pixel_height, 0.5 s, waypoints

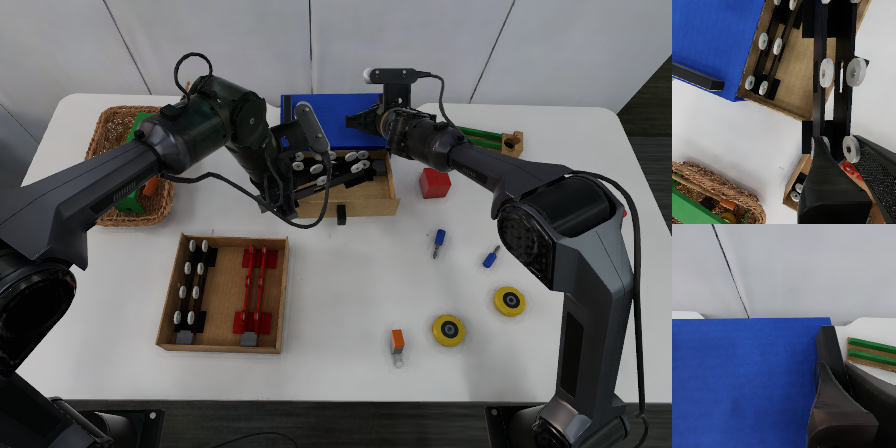R 114 586 564, -4 64 77, 100 0 6, 14. L -68 535 355, 17 96 21, 42 12 -90, 27. Camera 733, 3 88 47, 100 -3 0

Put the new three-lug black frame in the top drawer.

R384115147499500501486 L312167182505546502473
